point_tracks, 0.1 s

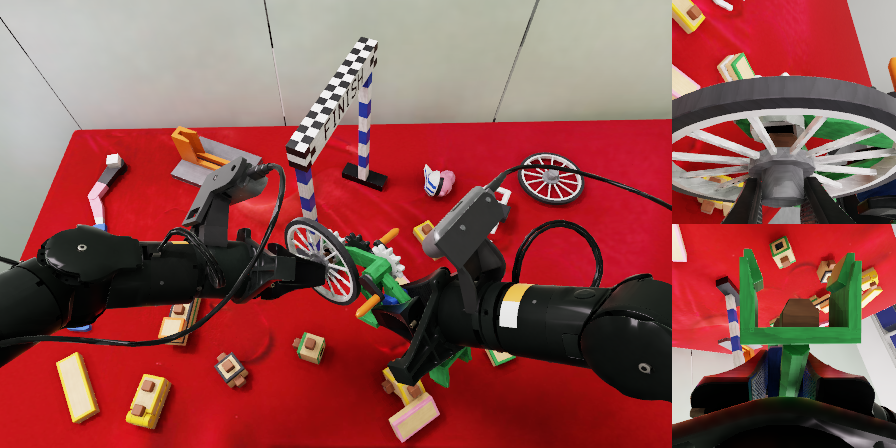R 59 84 484, -63 7 77, -63 53 -56, 24. L -30 54 508, 83 11 55, 56 -10 -82, 16. Camera 693, -4 -52 -85
0: (497.9, 314.9, 0.391)
1: (405.3, 292.9, 0.496)
2: (381.2, 319.8, 0.472)
10: (198.4, 266.4, 0.443)
11: (317.0, 273.3, 0.493)
12: (299.9, 273.8, 0.523)

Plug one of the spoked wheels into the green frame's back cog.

0: (497.9, 314.9, 0.391)
1: (399.0, 300.0, 0.490)
2: (388.0, 312.2, 0.478)
10: (187.8, 278.4, 0.438)
11: (304.9, 284.3, 0.495)
12: (295.7, 284.3, 0.511)
